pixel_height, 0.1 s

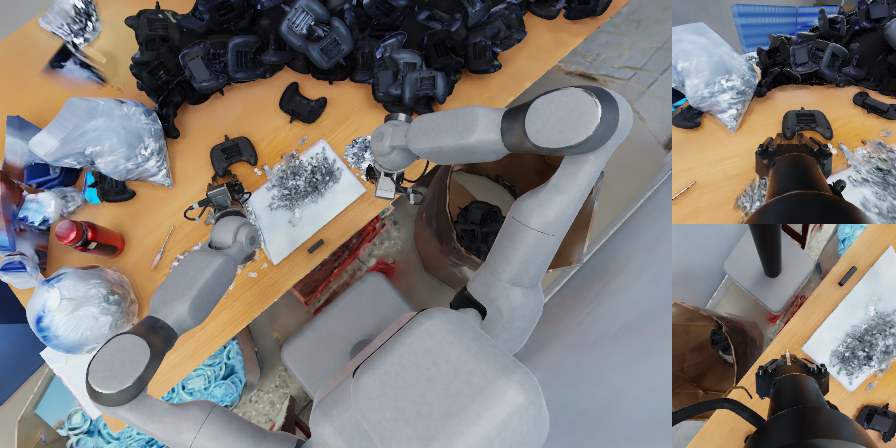R 118 1152 334, 0 100 1, -99 0 15, 7. L -305 1163 376, -28 64 72, 93 0 37, 30. Camera 1906, 0 98 20, 100 0 0

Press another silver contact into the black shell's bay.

R380187755500533500497 L222172743500500500490
